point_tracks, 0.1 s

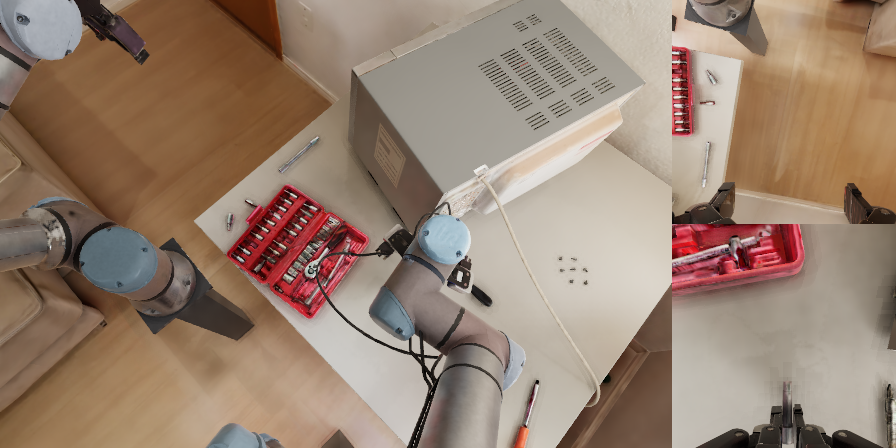R 162 130 894, 0 36 93, 74 -62 24, 11. L -369 -310 710, 10 21 97, -82 -54 20, 88. Camera 928, 0 -36 -93
0: (420.3, 269.1, 0.782)
1: (404.7, 287.5, 0.890)
2: (414.5, 278.3, 0.898)
10: (75.7, -4.3, 0.594)
11: (104.0, 34.1, 0.721)
12: (147.8, 61.5, 0.699)

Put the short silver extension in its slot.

0: (386.0, 266.4, 0.756)
1: (375.0, 282.5, 0.867)
2: (383.7, 279.3, 0.870)
10: (75.6, -4.3, 0.594)
11: (104.0, 34.1, 0.721)
12: (147.7, 61.4, 0.699)
